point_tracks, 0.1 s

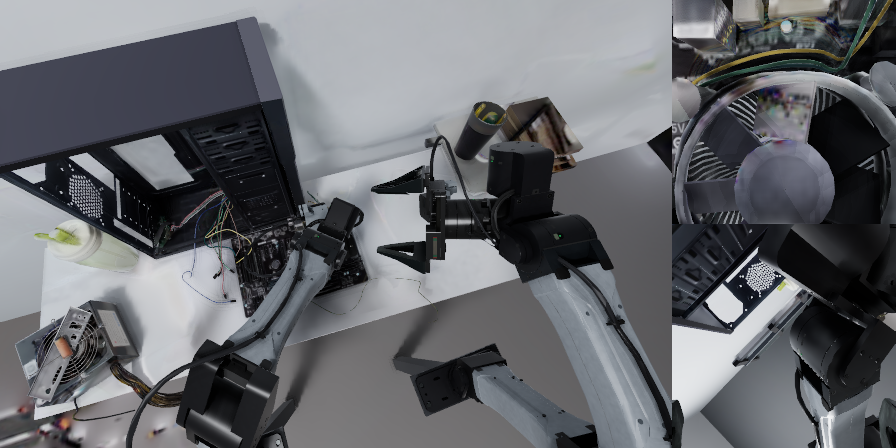R 73 -6 474, -95 0 31, 13 91 39, 98. L -35 56 751, -10 2 99, 96 -26 10, 93. Camera 771, 0 -37 -93
0: (469.1, 219.2, 0.437)
1: (380.9, 182.4, 0.451)
2: (386.3, 253.9, 0.496)
10: (324.7, 250.4, 0.632)
11: (343.9, 241.1, 0.757)
12: (298.7, 253.6, 0.745)

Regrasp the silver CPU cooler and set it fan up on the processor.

0: (469.2, 219.3, 0.437)
1: (381.0, 182.5, 0.450)
2: (386.3, 253.9, 0.496)
10: (325.3, 251.8, 0.634)
11: (341.0, 244.0, 0.758)
12: (303.3, 254.2, 0.749)
